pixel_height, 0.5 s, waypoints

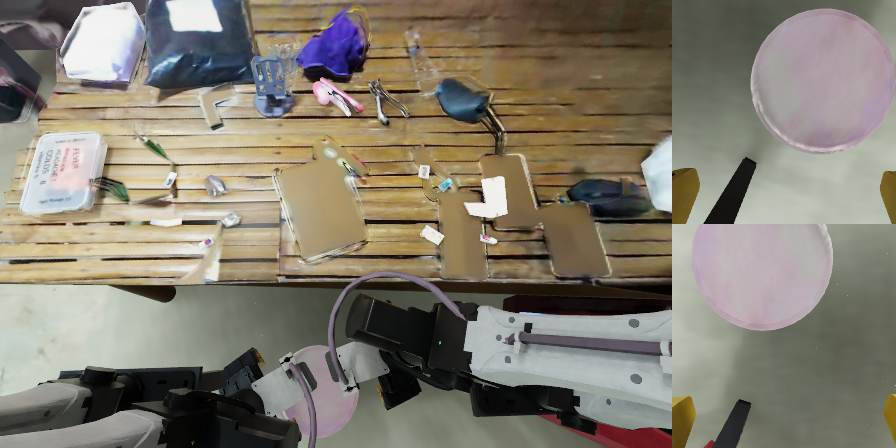R 64 598 1, -31 94 -11, -35 0 94, 94. L -99 610 -57, 26 95 16, 55 -2 -83, 94. Camera 1037, 1 93 37, 100 -1 0

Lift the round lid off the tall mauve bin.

R367365348499490499500 L269412347501512504500
